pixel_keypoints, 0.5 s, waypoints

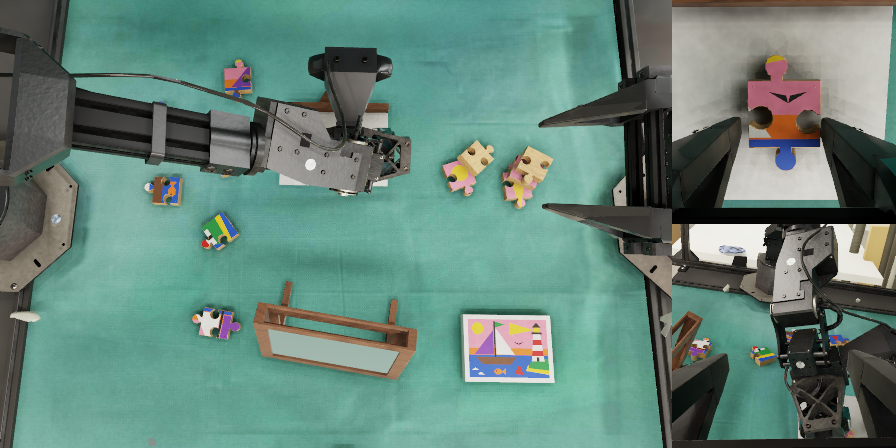R 188 -50 412, -100 2 5, -2 -100 3, 65. L 15 -99 677, 1 -21 98, 100 1 -1, 43. Camera 664, 0 -19 -98

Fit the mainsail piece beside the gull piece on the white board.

R862405500 L510396459533386465490385467
